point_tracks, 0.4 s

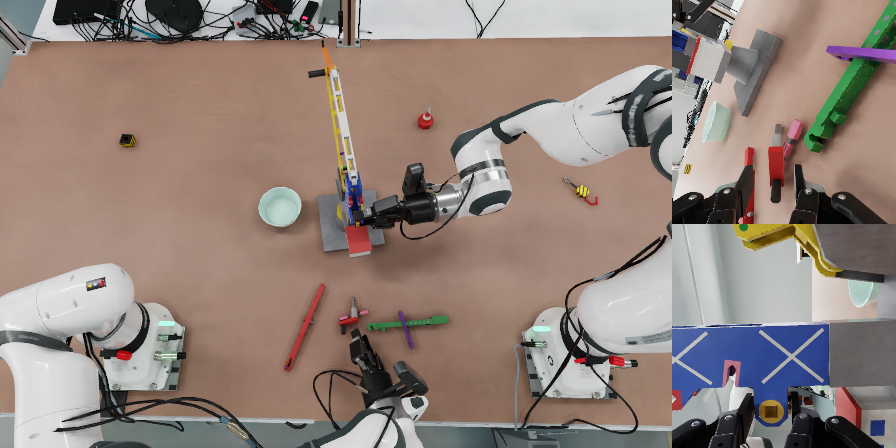R 55 -11 941, -98 19 -5, 3 40 92, 35. L 58 277 980, -24 -62 74, 51 57 64, 38. Camera 1060, -3 -38 -93
0: (408.9, 209.8, 0.947)
1: (359.6, 214.4, 0.916)
2: (358.9, 224.0, 0.967)
10: (375.4, 382.3, 0.891)
11: (365.3, 341.8, 0.999)
12: (354.1, 332.7, 0.962)

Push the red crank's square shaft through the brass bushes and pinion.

0: (409.0, 209.8, 0.948)
1: (359.4, 217.4, 0.932)
2: (359.2, 220.9, 0.951)
10: (372.3, 371.7, 0.909)
11: (361.9, 332.4, 1.014)
12: (352.5, 324.6, 0.983)
